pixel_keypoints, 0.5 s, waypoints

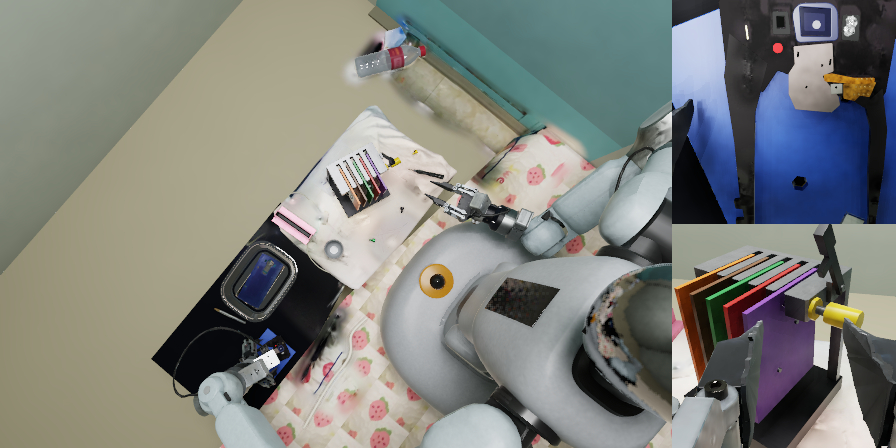R 249 -91 1078, -89 -42 20, 44 -89 10, 34. L -201 391 1241, 21 -1 98, 48 87 -10, 91. Camera 1286, 0 -10 -99

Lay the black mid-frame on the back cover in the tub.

R638476500589464500600432500 L419713508443720507425666507
